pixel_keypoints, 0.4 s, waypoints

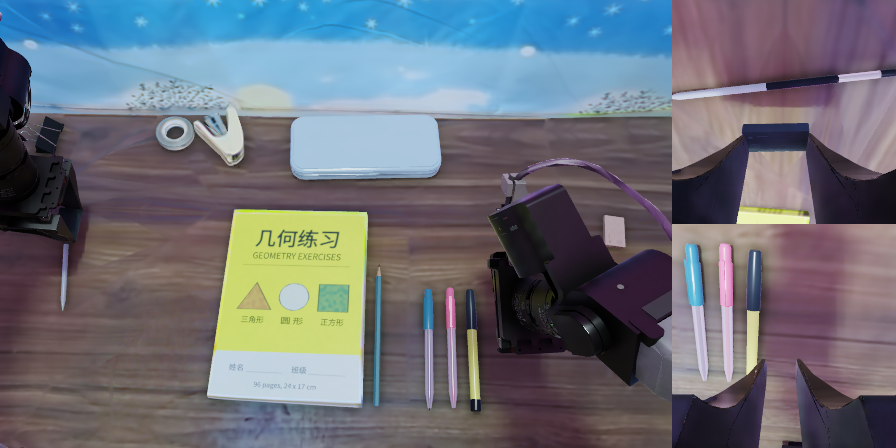R 195 117 661, -2 8 100, 100 -5 3, 22. L -339 -3 745, -16 46 88, 2 -88 47, 42. Camera 725, 0 -42 -91

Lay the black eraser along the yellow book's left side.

R772596526681618509737572528 L224423442263463452256521464
